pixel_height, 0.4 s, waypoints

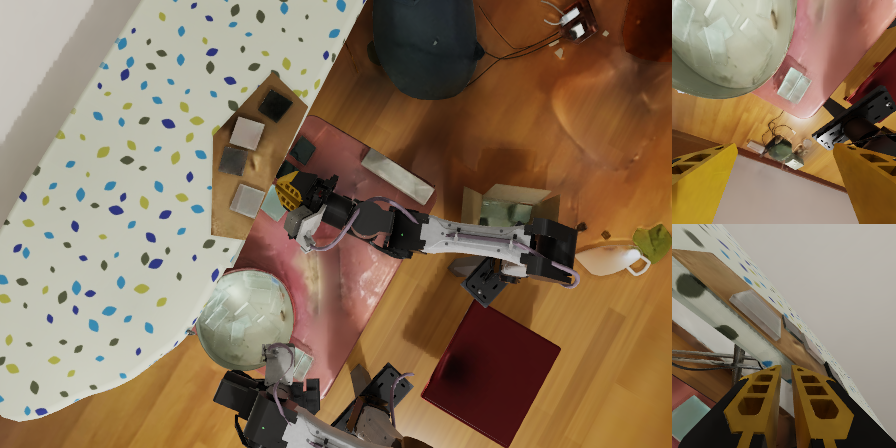R -86 984 170, -90 3 43, 26 -74 61, 9. L -94 1138 -222, 2 100 -1, 100 -2 2, 93. Camera 1304, 1 99 10, 100 -1 0

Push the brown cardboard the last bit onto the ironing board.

R284186329501500502501 L283390166500500500499
